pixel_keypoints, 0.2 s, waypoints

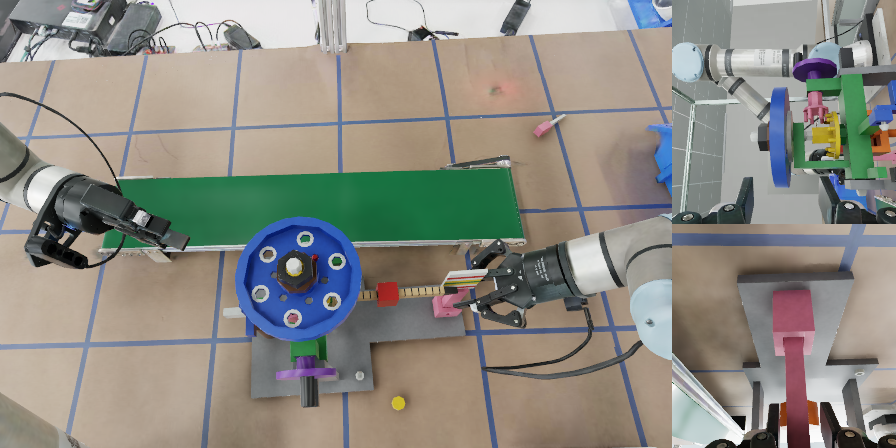R 200 113 695, -74 31 59, 5 91 -41, 31. L -218 14 572, 92 29 -28, 15 39 91, 48. Camera 807, -5 -40 -91

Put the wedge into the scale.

R729560464645563472652618464 L267478500347528497324502504
